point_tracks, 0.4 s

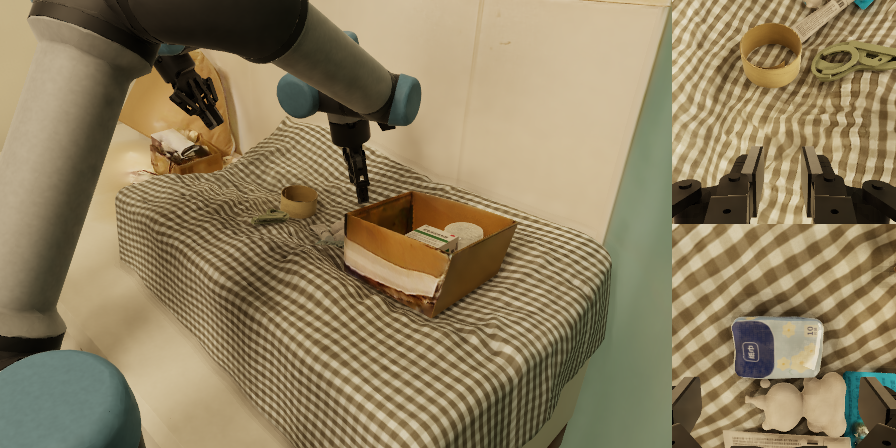R 46 -70 1077, 15 84 52, 15 50 -85, 85. L -265 -226 1148, 54 81 23, -33 46 -83, 22. Camera 699, 0 -88 -48
0: (350.7, 133.7, 1.015)
1: (354.3, 178.1, 1.122)
2: (364.0, 201.4, 1.032)
10: (178.1, 69.5, 1.121)
11: (207.1, 121.4, 1.131)
12: (217.3, 115.7, 1.165)

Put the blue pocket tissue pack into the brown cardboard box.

0: (349.9, 135.9, 1.020)
1: (353.9, 179.9, 1.127)
2: (363.1, 203.2, 1.037)
10: (178.0, 69.6, 1.121)
11: (207.0, 121.6, 1.131)
12: (217.3, 115.8, 1.165)
